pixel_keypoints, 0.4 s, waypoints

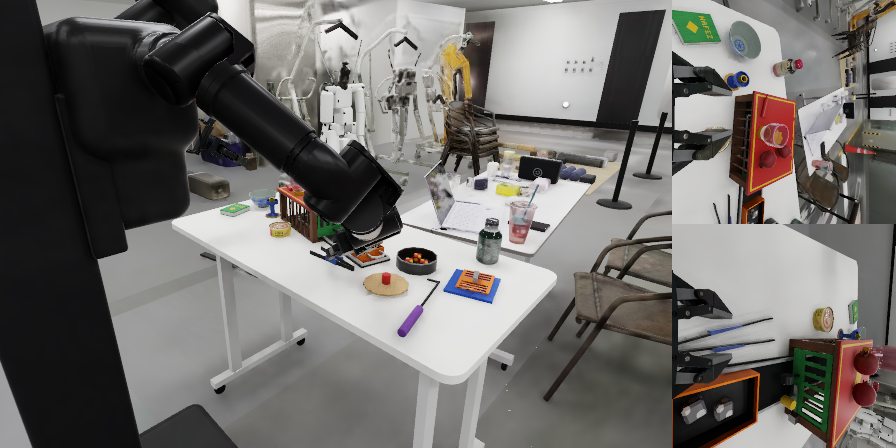R 3 82 1179, -34 34 88, 86 -26 44, 43. L -310 -206 1342, 68 37 64, 56 30 -77, 41. Camera 542, 0 -93 -36

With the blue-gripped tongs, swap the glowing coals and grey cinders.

R513527528487551523507541527 L375380500411409497403404503
